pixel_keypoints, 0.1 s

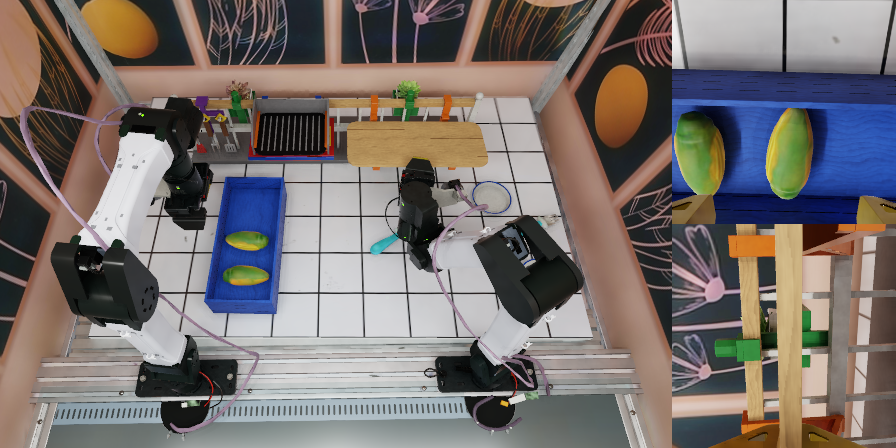R 182 -133 968, 18 -81 56, 0 57 82, 6. L -271 -28 873, 0 48 88, 0 -88 48, 49. Camera 945, 0 -48 -88

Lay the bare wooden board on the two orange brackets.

R575468514579401517577410511 L346426500367455502362503498
